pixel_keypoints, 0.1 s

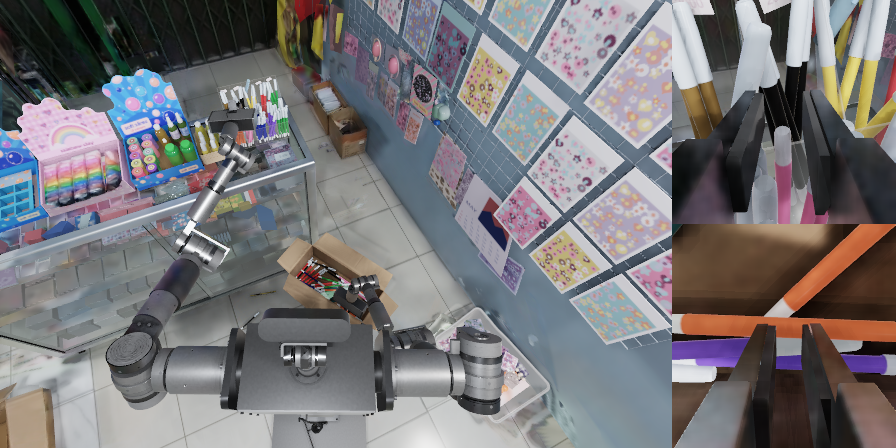R 53 407 1669, -8 54 84, 82 51 -25, 10. L -358 -425 1299, -9 -64 76, 100 -8 4, 15. Camera 1101, 2 -48 -88

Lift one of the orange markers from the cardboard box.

R515615502511627501514629503 L398347500408326500396327500
